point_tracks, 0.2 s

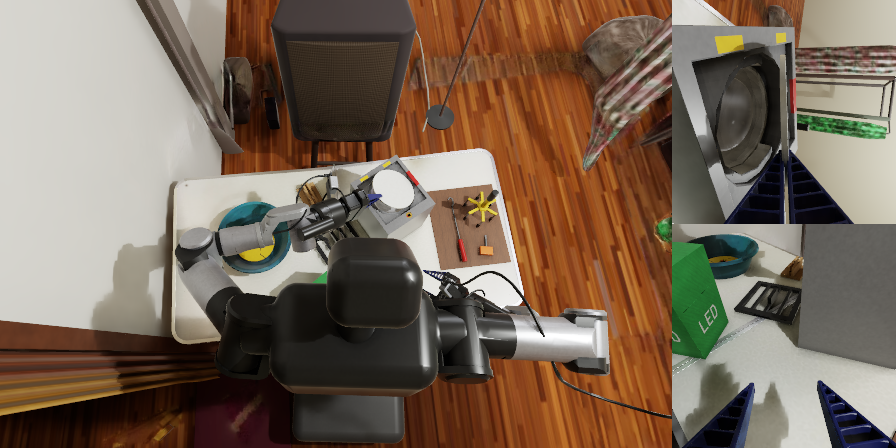R 269 174 1266, -72 -41 55, 60 -76 23, 54. L 129 -83 1205, 78 -36 51, 33 -47 -82, 5. Camera 1403, -1 -31 -95
0: (454.7, 298.4, 1.199)
1: (414.3, 288.3, 1.257)
2: (427.4, 269.7, 1.274)
10: (348.5, 210.1, 1.143)
11: (380.5, 194.1, 1.194)
12: (377.1, 198.4, 1.215)

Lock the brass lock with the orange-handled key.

0: (461.4, 300.1, 1.209)
1: (422.2, 286.6, 1.271)
2: (437.3, 269.4, 1.286)
10: (347.8, 211.4, 1.152)
11: (379.0, 196.0, 1.207)
12: (376.2, 199.5, 1.224)
